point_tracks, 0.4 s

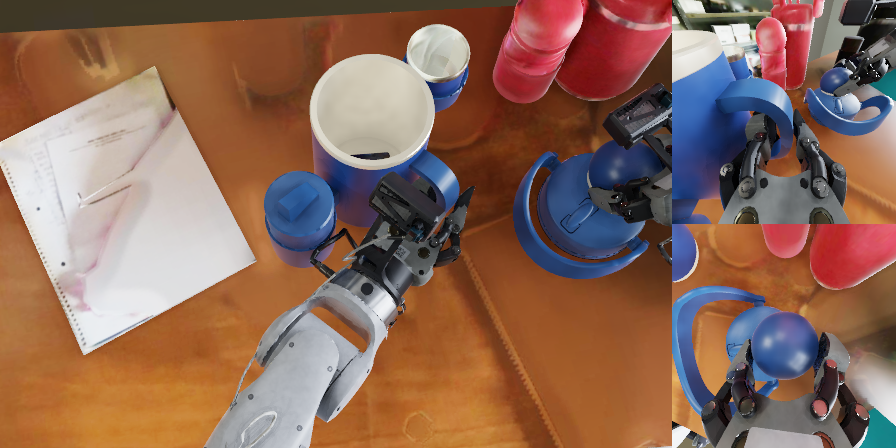R 330 -56 961, -33 -25 91, 83 -53 16, 85. L 130 -38 914, 62 -72 31, 78 59 -19, 16. Camera 977, 0 -32 -95
0: (700.1, 198.1, 0.852)
1: (588.0, 198.6, 0.953)
2: (659.1, 151.4, 0.970)
10: (389.6, 270.8, 0.877)
11: (469.4, 199.2, 0.910)
12: (442.2, 179.7, 0.917)

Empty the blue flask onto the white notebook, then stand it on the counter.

0: (697.9, 199.7, 0.854)
1: (578.0, 206.7, 0.953)
2: (664.3, 148.5, 0.974)
10: (389.5, 270.7, 0.877)
11: (463.2, 194.8, 0.912)
12: (448.3, 184.1, 0.916)
